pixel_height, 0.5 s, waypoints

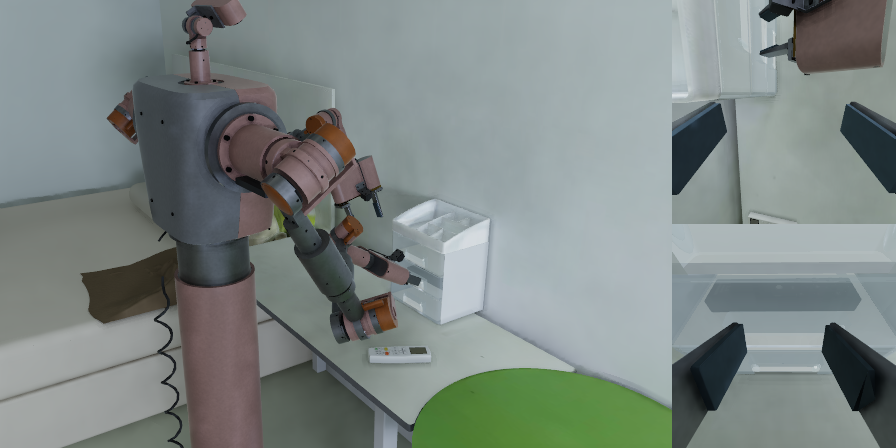R 199 734 1587, 72 50 48, 55 0 -83, 52. L 84 589 1652, 32 94 -9, -81 23 -54, 78. Camera 837, 0 34 94, 100 0 0

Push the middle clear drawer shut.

R402288075500500500501 L367220247500500500500
